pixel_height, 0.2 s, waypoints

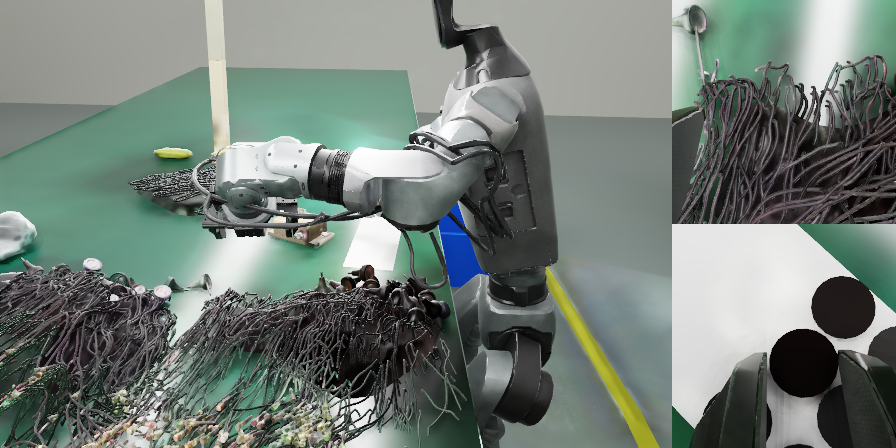R 105 453 1204, -53 77 -35, -56 0 83, 25. L -106 316 753, -2 70 72, 100 -1 3, 82. Camera 468, 0 37 93, 100 0 0

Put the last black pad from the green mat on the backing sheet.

R386211014499500499494 L257233152500500500500
